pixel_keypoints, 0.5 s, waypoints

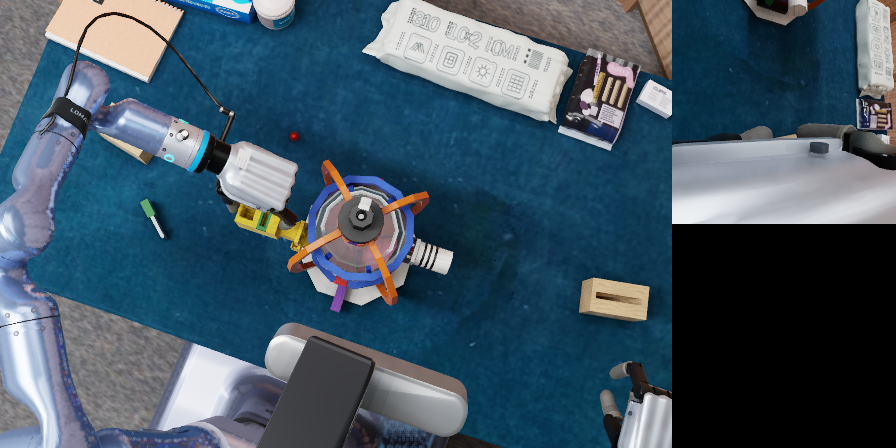R 373 218 1058, -35 -41 84, 29 -90 -32, 20, tips -23 86 132, -28 124 131, -29 84 76, -47 87 73, -63 88 64. L -115 -13 1164, -15 62 77, 95 31 -6, 63, tips 33 67 137, 38 149 134, 36 85 76, 53 87 71, 71 91 66. Camera 1363, 0 -17 -99

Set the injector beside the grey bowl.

R836825500766761501780719499t500501500i500499500 L429405502434493503410481501t500500500i500499500
